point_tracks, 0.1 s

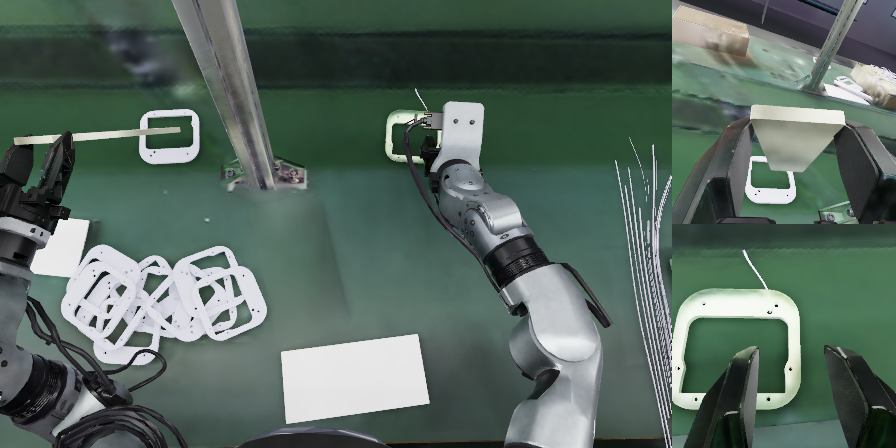R 158 -121 730, 3 -56 83, 100 8 1, 35. L -299 -84 512, 12 -92 37, 96 1 -29, 44. Camera 700, 3 -26 -97
0: (456.9, 181.3, 0.630)
1: (424.7, 140.3, 0.730)
2: (461.8, 143.2, 0.730)
10: (4.4, 252.4, 0.468)
11: (71.8, 141.6, 0.503)
12: (22.9, 144.1, 0.522)

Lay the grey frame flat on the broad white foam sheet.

0: (456.9, 182.3, 0.635)
1: (425.5, 141.6, 0.735)
2: (461.8, 144.6, 0.735)
10: (4.4, 252.3, 0.468)
11: (54.6, 142.4, 0.509)
12: (39.4, 143.1, 0.515)
